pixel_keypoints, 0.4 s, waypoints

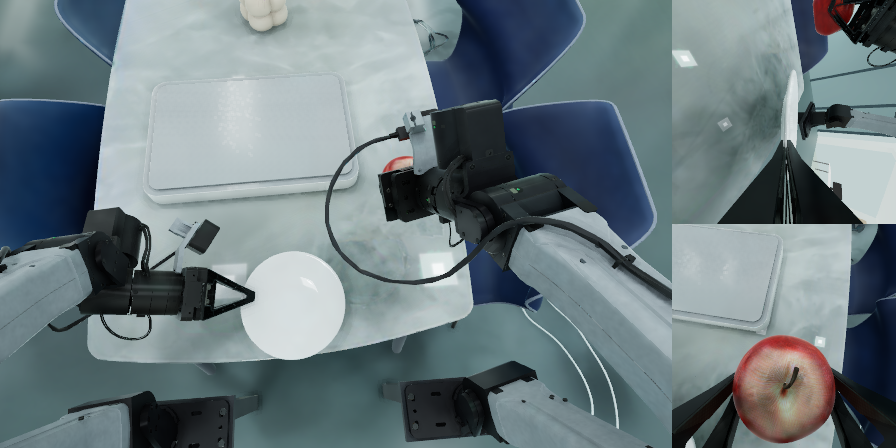R 109 -64 553, -21 -22 95, 95 -26 15, 78. L -132 103 522, 87 13 47, 49 -15 -86, 3. Camera 611, 4 -39 -92

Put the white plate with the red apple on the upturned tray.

R611454500543449501599427499 L307556419402519475396520465
